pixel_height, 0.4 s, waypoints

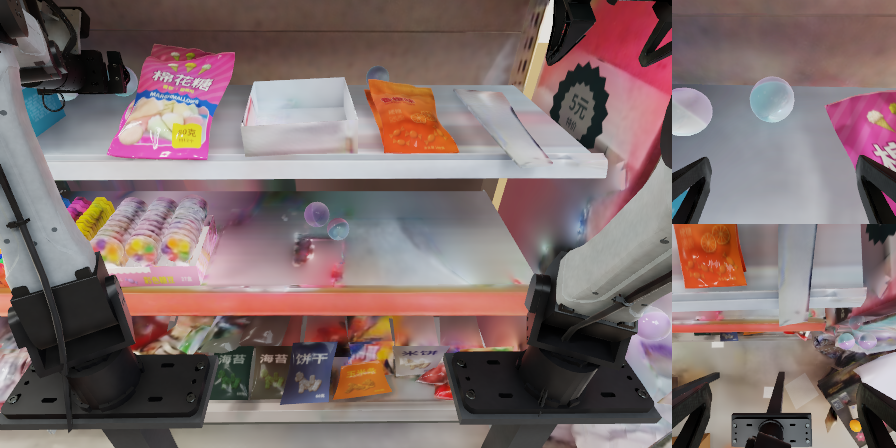R 279 103 443, -2 88 48, 100 2 0, 98. L -436 224 749, -6 35 94, 100 -1 6, 98. Camera 598, 0 60 80, 100 -1 0

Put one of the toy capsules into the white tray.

R602051495 L097063390504498500500
